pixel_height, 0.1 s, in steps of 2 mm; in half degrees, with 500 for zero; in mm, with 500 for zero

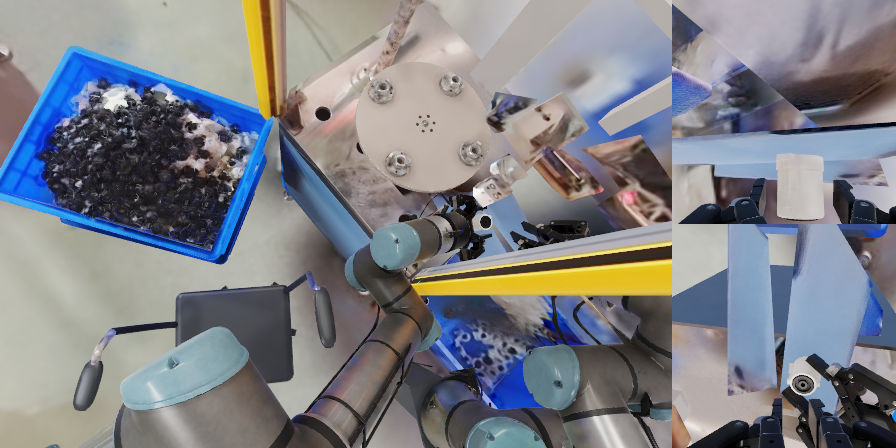R 453 614 120, -21 83 52, -75 20 -63, 25. L 426 705 160, 84 47 27, -21 -18 96, 58. Camera 1422, 13 97 20, 99 -13 0

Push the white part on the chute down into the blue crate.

R523233404500500500499 L483222361500500500499
